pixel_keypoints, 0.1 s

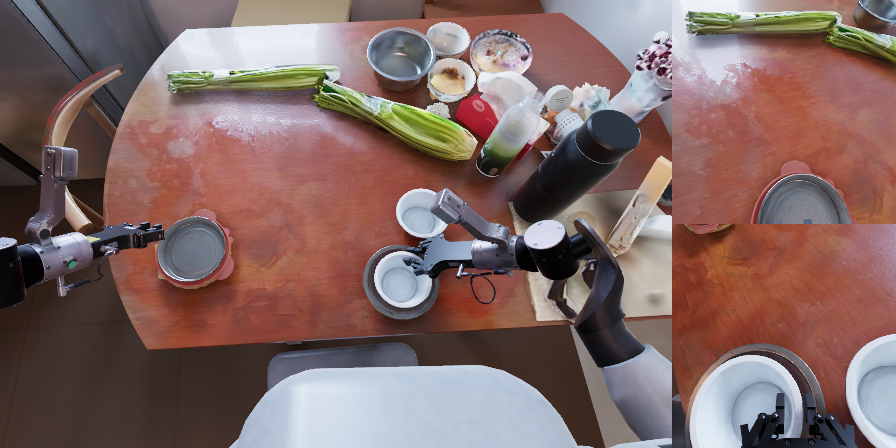R 152 64 789, -71 9 70, 42 -75 52, 19. L -345 9 734, 35 -22 91, 93 14 -33, 21. Camera 822, 0 -37 -93

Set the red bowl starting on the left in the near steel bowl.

R634542493573559492580532496 L256534500324510499305505501
